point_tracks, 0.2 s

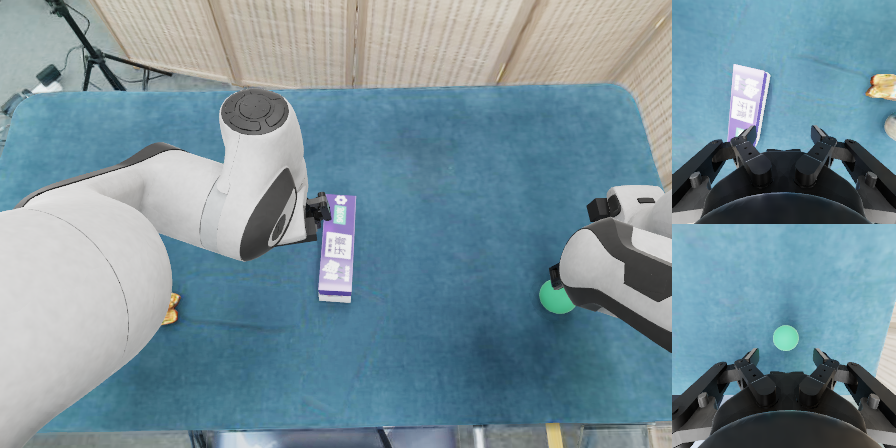R 403 95 735, 1 39 92, 100 -1 0, 85. L -81 9 767, 0 38 92, -99 14 -6, 85. Camera 843, -1 -38 -92
0: (627.8, 259.6, 0.624)
1: (552.0, 283.2, 0.735)
2: (616.7, 282.3, 0.734)
10: (279.5, 198.3, 0.656)
11: (257.2, 233.8, 0.764)
12: (318.5, 224.8, 0.770)

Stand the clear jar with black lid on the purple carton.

0: (627.7, 259.5, 0.624)
1: (552.1, 283.2, 0.735)
2: (616.7, 282.3, 0.734)
10: (244.6, 198.7, 0.650)
11: (228.5, 241.4, 0.753)
12: (287.5, 218.8, 0.768)
